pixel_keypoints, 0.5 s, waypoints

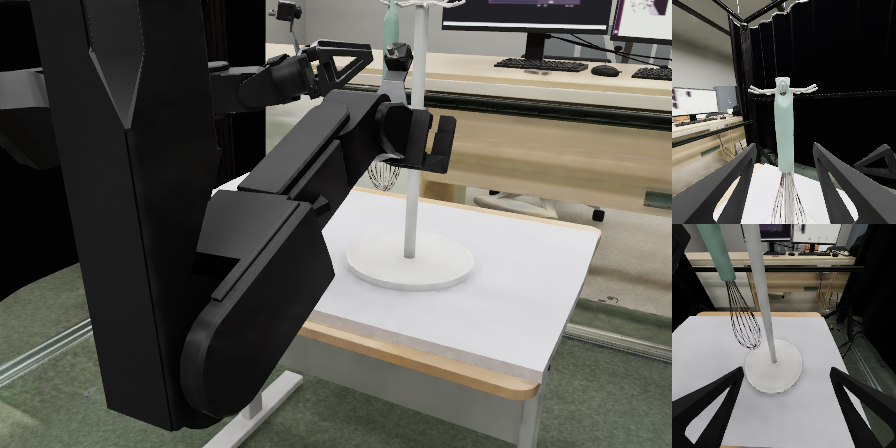R 96 -100 800, 43 6 90, 88 17 -44, 99. L 41 -248 896, 96 -26 -13, -2 40 -92, 63. Camera 431, 0 -93 -37

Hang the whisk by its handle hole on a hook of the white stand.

L430276496506243493506232500
